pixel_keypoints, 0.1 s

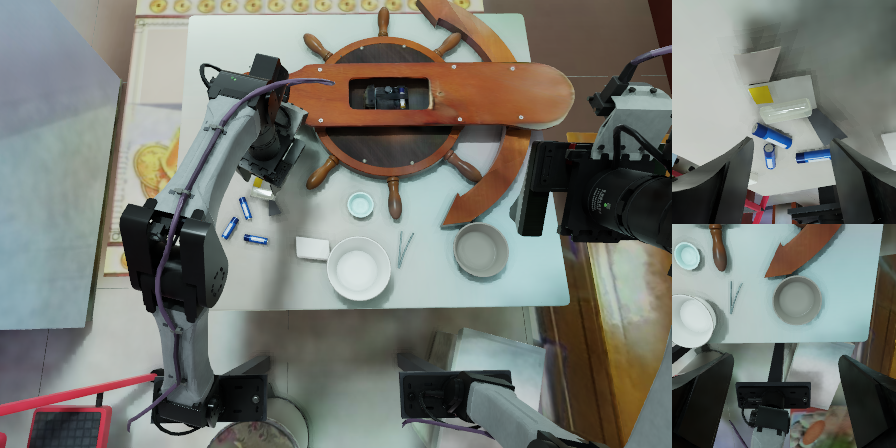R 270 -18 469, -1 -28 96, 100 2 2, 87. L -145 -85 750, -1 25 97, 89 45 -11, 61. Camera 768, 1 -23 -97

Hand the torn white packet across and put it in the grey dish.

L416398503441455500415418505
